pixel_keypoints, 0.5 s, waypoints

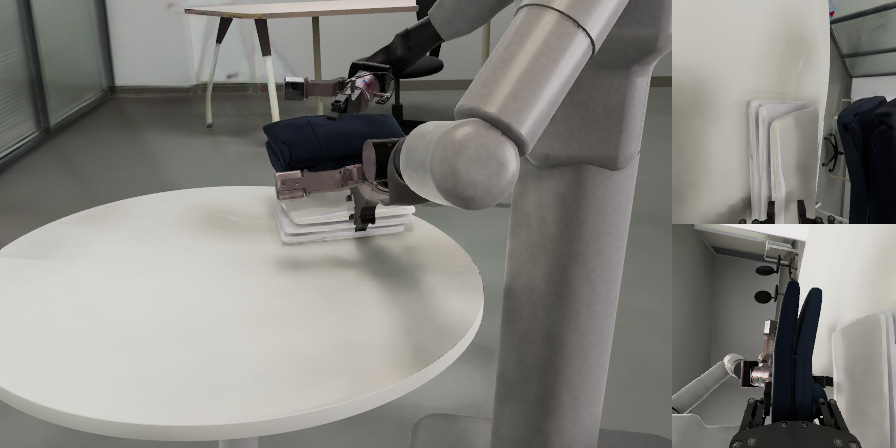R -5 -173 1429, -30 50 -81, -5 84 53, 41. L 31 -29 1340, -22 23 95, -15 -97 20, 25. Camera 545, 0 -92 -38

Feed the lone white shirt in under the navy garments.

R516319500497349508498364492 L550421437525417445533490439
